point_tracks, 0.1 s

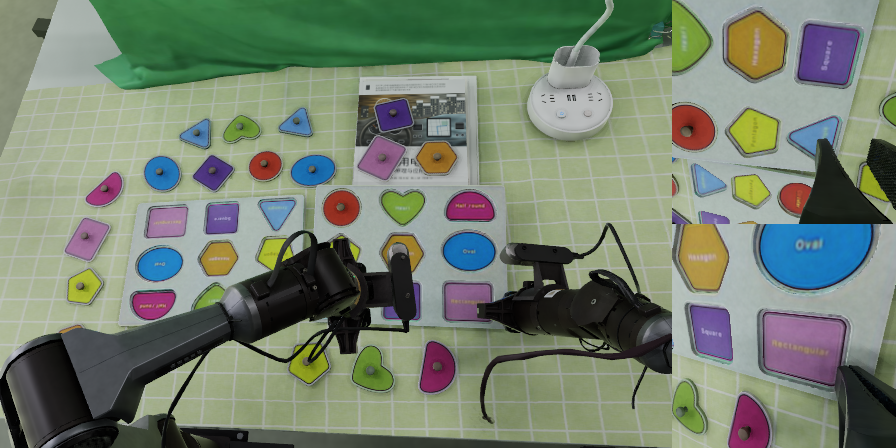R 242 127 810, -27 14 95, 96 7 27, 1. L 26 106 769, 19 21 96, 6 97 -22, 31. Camera 837, -12 -41 -90
0: (553.8, 312.2, 0.695)
1: (494.4, 310.6, 0.807)
2: (507.0, 311.0, 0.812)
10: (339.2, 291.9, 0.653)
11: (356.2, 318.2, 0.763)
12: (353.6, 281.5, 0.774)

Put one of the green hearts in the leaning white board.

0: (554.1, 312.7, 0.696)
1: (495.2, 311.6, 0.808)
2: (508.4, 312.1, 0.814)
10: (354.1, 331.9, 0.659)
11: (371.4, 365.9, 0.759)
12: (364.1, 329.0, 0.779)
